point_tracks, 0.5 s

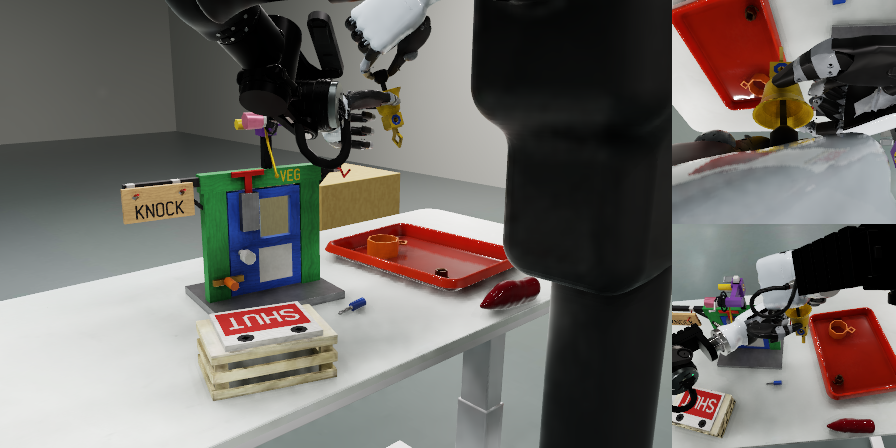R 69 -231 966, -6 74 67, -88 28 -39, 21, tips -29 106 192, -37 159 215, -42 112 160, -63 117 152, -84 123 145. L 83 -190 971, 86 -33 38, -41 -1 91, 37, tips 22 115 189, 23 188 198, 32 129 148, 54 134 141, 75 138 136. Camera 391, 0 -97 -25
0: (389.0, 1.0, 0.886)
1: (391.0, 73.8, 0.974)
2: (368.8, 78.8, 0.958)
3: (-0.029, 0.106, 0.192)
4: (-0.037, 0.159, 0.215)
5: (-0.042, 0.112, 0.160)
6: (-0.063, 0.117, 0.152)
7: (-0.084, 0.123, 0.145)
10: (322.0, 123.4, 0.925)
11: (379.8, 106.2, 0.997)
12: (397.6, 100.2, 0.945)
13: (0.022, 0.115, 0.189)
14: (0.023, 0.188, 0.198)
15: (0.032, 0.129, 0.148)
16: (0.054, 0.134, 0.141)
17: (0.075, 0.138, 0.136)

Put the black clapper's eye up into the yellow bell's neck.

0: (390.6, 7.2, 0.888)
1: (387.0, 80.5, 0.972)
2: (376.2, 83.0, 0.964)
10: (322.1, 123.5, 0.925)
11: (385.5, 104.4, 0.980)
12: (391.7, 102.3, 0.962)
13: (0.022, 0.114, 0.189)
